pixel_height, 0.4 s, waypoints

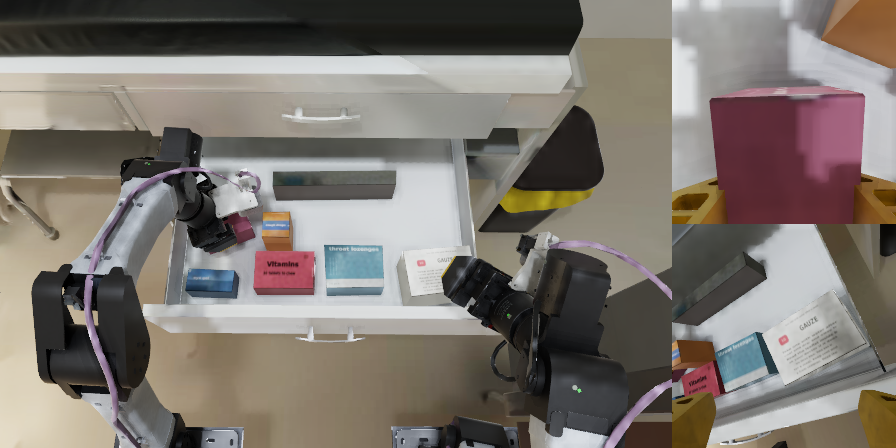R 202 671 177, -17 77 62, 85 44 -31, 74. L -198 861 332, 23 97 10, 39 0 -92, 47. Camera 920, 1 93 36, 100 -1 0

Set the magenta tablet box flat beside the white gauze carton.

R444265243501485516501 L219223093497500499455
